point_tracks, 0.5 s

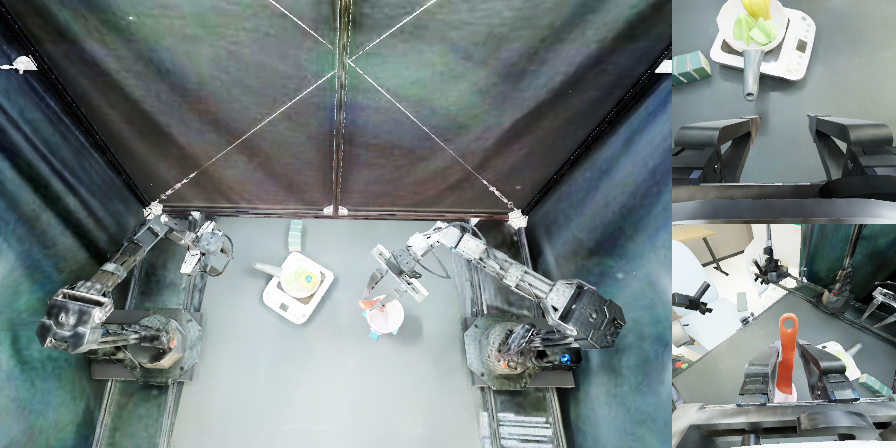R 76 174 941, -70 71 12, -65 -69 31, 23. L -303 114 1159, 59 52 62, -30 85 -43, 44. Camera 1237, 2 -44 -90
0: (408.6, 264.3, 0.927)
1: (376.7, 308.9, 0.935)
2: (363.8, 294.6, 0.948)
10: (190.9, 243.7, 1.085)
11: (220.9, 275.8, 1.145)
12: (230.6, 255.1, 1.173)

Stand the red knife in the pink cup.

0: (410.5, 282.5, 1.051)
1: (380.1, 320.1, 1.048)
2: (374.3, 314.2, 1.054)
10: (191.0, 243.8, 1.085)
11: (220.9, 276.1, 1.144)
12: (230.7, 255.0, 1.173)
